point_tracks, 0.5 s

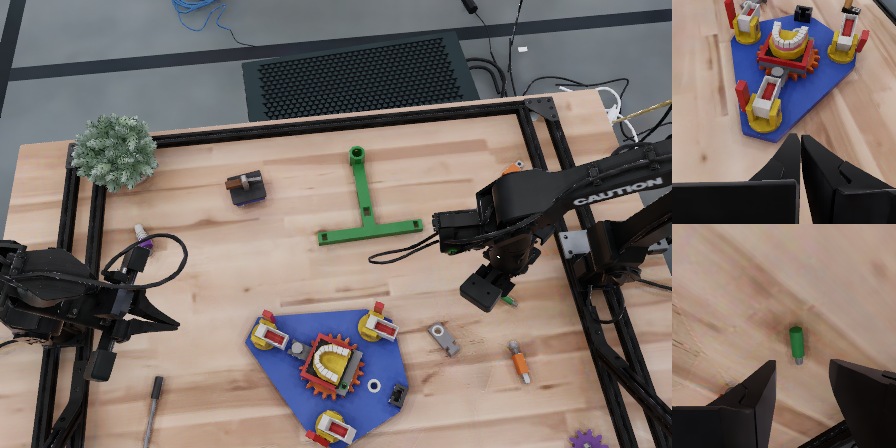R 282 94 850, 21 53 82, 67 -69 27, 29. L -237 145 727, 80 35 49, -14 90 -42, 0. Camera 884, -2 -41 -91
0: (510.9, 244.4, 0.752)
1: (497.1, 291.2, 0.843)
2: (514.3, 270.1, 0.857)
10: (81.8, 302.4, 0.669)
11: (167.5, 332.8, 0.723)
12: (171.4, 319.1, 0.732)

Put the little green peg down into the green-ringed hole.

0: (510.7, 248.4, 0.759)
1: (498.1, 294.1, 0.851)
2: (513.8, 272.9, 0.864)
10: (81.7, 302.4, 0.668)
11: (167.4, 332.9, 0.723)
12: (171.4, 319.1, 0.731)
